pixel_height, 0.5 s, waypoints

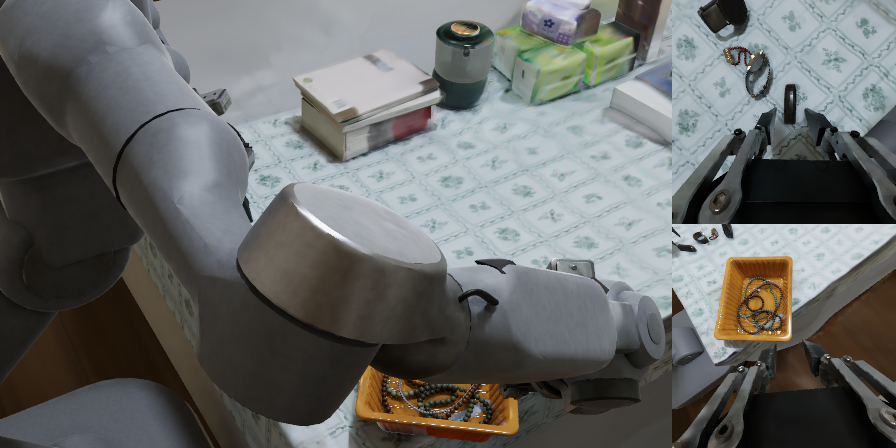R 229 784 647, 1 87 50, 100 -1 -1, 40. L -152 913 1115, 41 90 -11, -27 0 -96, 41. Camera 957, 0 63 77, 100 0 0

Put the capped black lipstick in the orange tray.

R528392173500500500501 L249238016500500500501
